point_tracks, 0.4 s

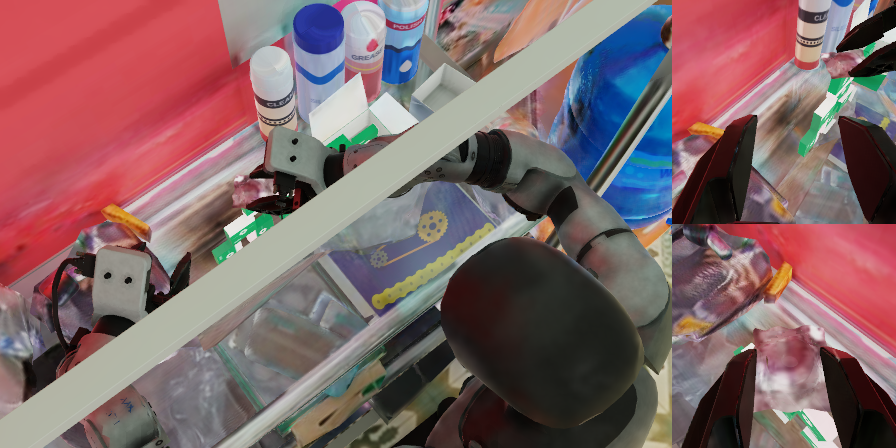R -93 -40 915, -87 13 49, 9 -92 39, 34. L -185 34 837, 24 -67 71, 97 23 -10, 46. Camera 959, 0 -39 -92
0: (346.0, 174.3, 0.857)
1: (254.2, 211.2, 0.905)
2: (260.0, 170.0, 0.926)
10: (115.2, 342.3, 0.752)
11: (193.0, 263.3, 0.834)
12: (135.1, 248.7, 0.840)

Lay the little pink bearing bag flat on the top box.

0: (345.7, 170.0, 0.852)
1: (252.3, 204.9, 0.898)
2: (258.1, 166.0, 0.918)
10: (115.2, 342.5, 0.751)
11: (192.5, 262.6, 0.832)
12: (134.8, 248.3, 0.839)
